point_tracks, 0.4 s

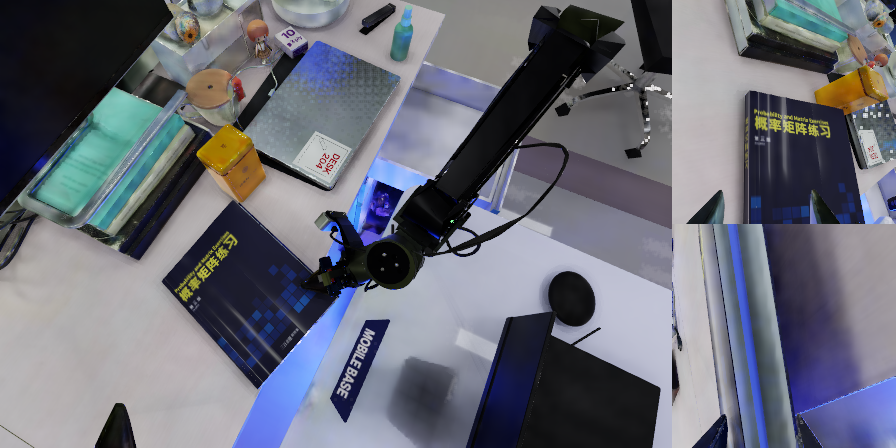R -38 99 544, -83 34 45, 48 0 88, 31. L -257 230 373, -23 -66 71, 53 -70 -48, 41. Camera 823, 0 -35 -94
0: (376.1, 262.6, 0.490)
1: (304.8, 285.2, 0.522)
2: (321.0, 280.4, 0.567)
10: (78.6, 571.9, 0.288)
11: (118.9, 412.3, 0.358)
12: (108.7, 433.4, 0.388)

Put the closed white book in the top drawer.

0: (379.8, 260.8, 0.460)
1: (303.0, 283.4, 0.485)
2: (307.9, 280.8, 0.504)
10: (78.4, 572.1, 0.287)
11: (118.6, 412.5, 0.358)
12: (108.6, 433.4, 0.387)
